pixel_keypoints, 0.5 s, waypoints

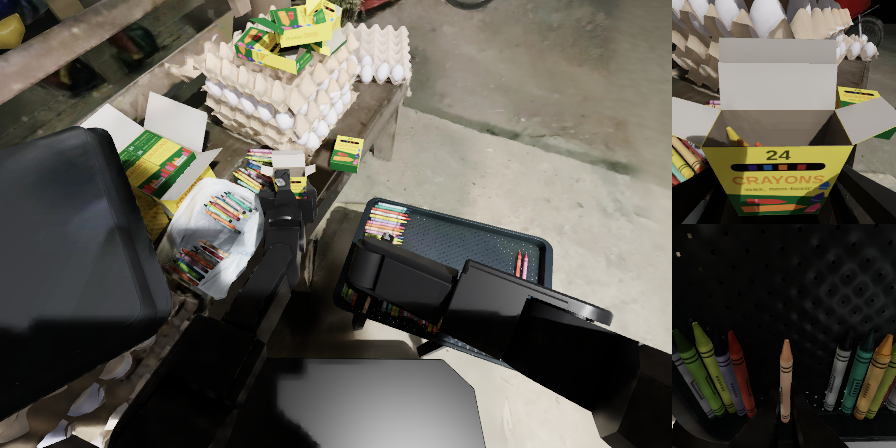R 78 157 675, 3 59 80, 92 30 -26, 7. L -101 -88 675, -3 -72 69, 100 -2 2, 70. Base. Camera 596, 1 -50 -86

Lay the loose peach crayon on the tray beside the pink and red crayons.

R538572499527604502544614496 L451499500474442500437443500 B500500500
